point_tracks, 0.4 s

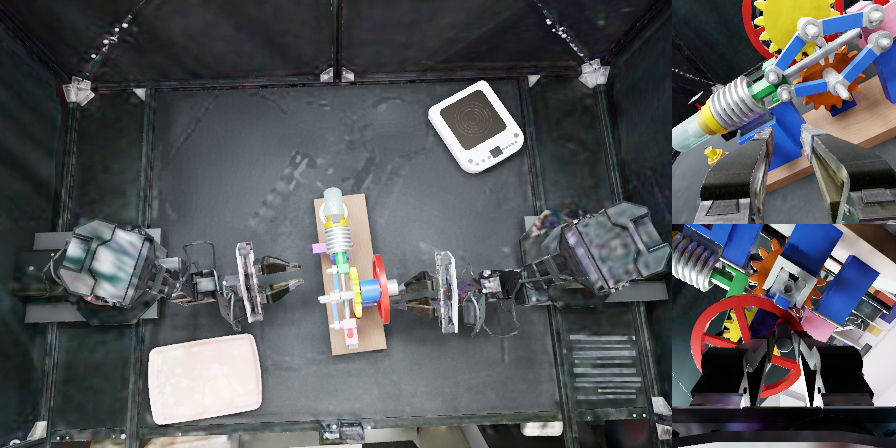R 113 138 934, -99 12 -2, 11 95 28, 15. L -79 99 954, 99 -13 2, 11 95 29, 19. Camera 1053, 0 -23 -97
0: (460.0, 290.2, 0.937)
1: (395.8, 289.6, 0.929)
2: (397.2, 306.5, 0.939)
10: (231.6, 284.0, 0.952)
11: (295.8, 285.2, 0.960)
12: (292.9, 266.3, 0.949)

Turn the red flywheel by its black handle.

0: (460.1, 291.5, 0.937)
1: (395.6, 288.3, 0.927)
2: (397.7, 311.5, 0.940)
10: (231.6, 283.9, 0.951)
11: (295.9, 285.6, 0.960)
12: (292.9, 265.9, 0.948)
